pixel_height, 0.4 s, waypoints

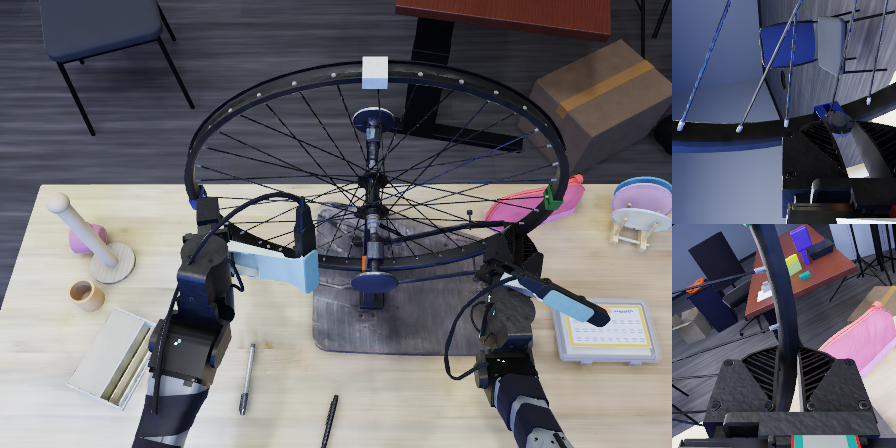R 296 857 451, 30 -1 95, 88 40 -27, 18. L -217 741 434, -18 29 94, 0 95 -30, 28. Camera 1117, -2 88 48, 100 3 0

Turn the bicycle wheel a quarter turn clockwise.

R518231263501501500496 L210207380479502499494
